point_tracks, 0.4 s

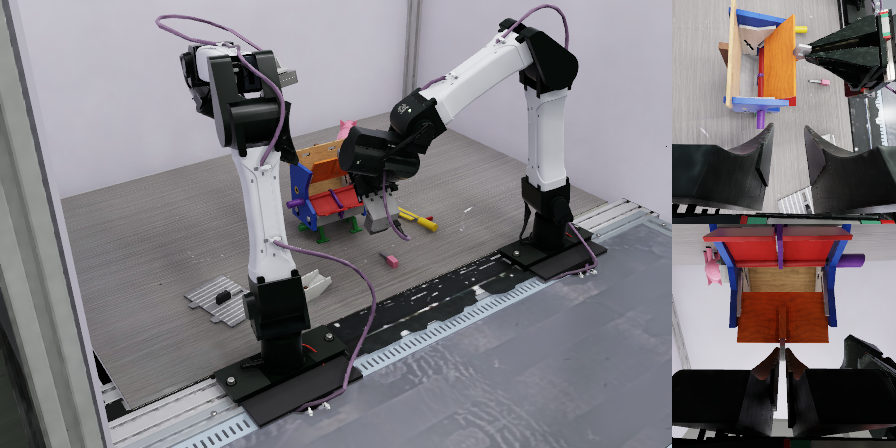R 19 -119 1335, -45 9 89, -85 25 -46, 5. L -85 -126 1313, 79 30 52, 49 18 -85, 34. Camera 745, 0 -86 -50
0: (378.2, 149.1, 1.229)
1: (351.9, 159.6, 1.341)
2: (340.5, 162.4, 1.329)
10: (234.3, 132.4, 1.250)
11: (296.9, 157.9, 1.290)
12: (284.1, 155.0, 1.336)

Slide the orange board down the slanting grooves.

0: (377.8, 149.6, 1.230)
1: (350.0, 159.8, 1.341)
2: (341.1, 162.0, 1.332)
10: (234.3, 132.4, 1.250)
11: (297.0, 158.0, 1.289)
12: (284.0, 155.0, 1.336)
